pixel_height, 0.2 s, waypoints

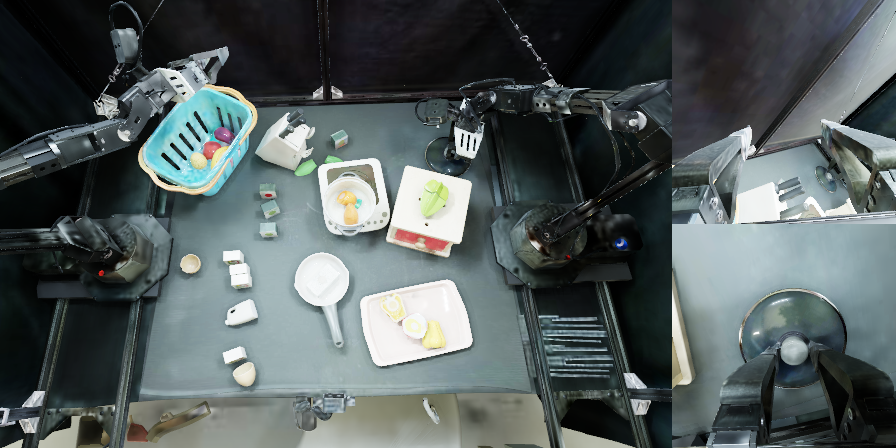R 273 842 520, -22 97 5, 24 0 97, 26. L -232 558 553, 58 5 81, 67 -60 -45, 68. Camera 872, -1 93 36, 100 1 0

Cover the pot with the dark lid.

R451148044500500500474 L214055314
